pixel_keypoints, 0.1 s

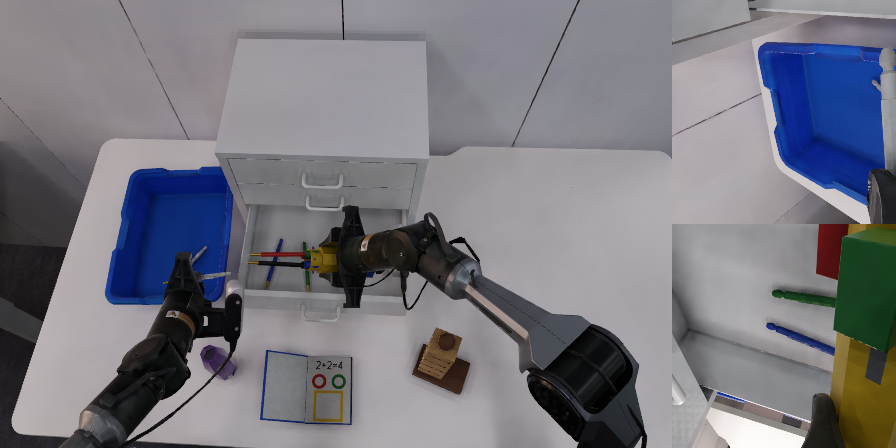R -14 63 875, -55 14 82, 1 99 -17, 44. L -233 94 826, -6 -38 92, -10 92 38, 7. Camera 1014, -4 -46 -89

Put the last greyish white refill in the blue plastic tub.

R534542497491543492491561501 L329593566334579558333562567
